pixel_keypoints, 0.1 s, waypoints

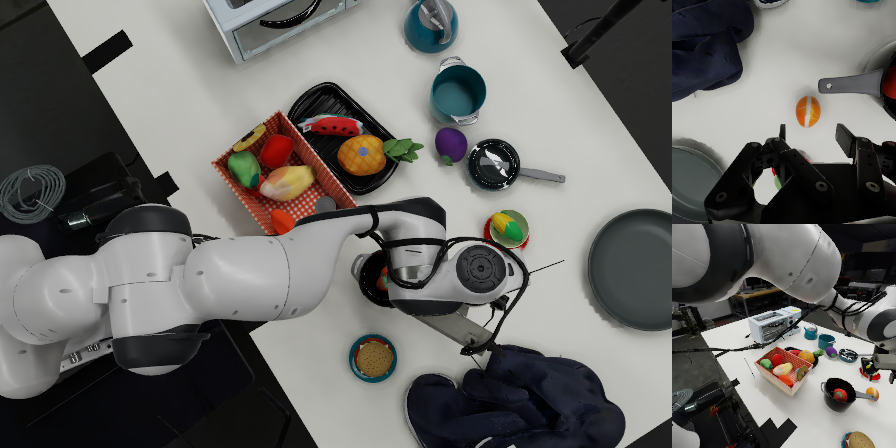R 251 125 1240, 14 19 97, -85 -48 21, 62. Camera 1375, 0 -11 -99

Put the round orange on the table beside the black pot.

R635589501649614501614583501
